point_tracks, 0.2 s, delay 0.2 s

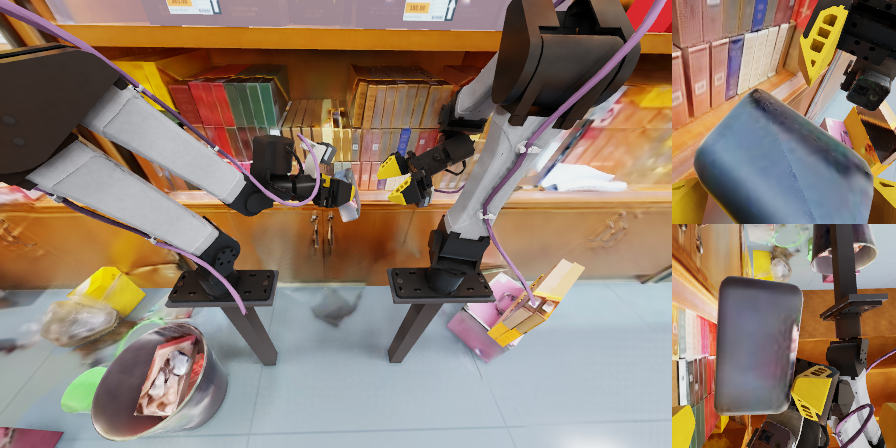R 124 -93 528, -86 44 25, 12 66 -74, 90. L 14 -93 541, 83 -12 54, 54 36 -76, 72. Camera 928, 1 -73 -69
0: (436.0, 160.1, 0.498)
1: (381.1, 174.4, 0.568)
2: (394.5, 198.6, 0.487)
10: (296.4, 187.7, 0.477)
11: (352.8, 190.9, 0.506)
12: (331.7, 182.4, 0.577)

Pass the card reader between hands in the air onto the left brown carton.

0: (431.7, 154.2, 0.496)
1: (376.4, 165.5, 0.565)
2: (387.1, 188.8, 0.483)
10: (297.6, 183.9, 0.460)
11: (351.4, 177.6, 0.496)
12: (339.0, 172.7, 0.535)
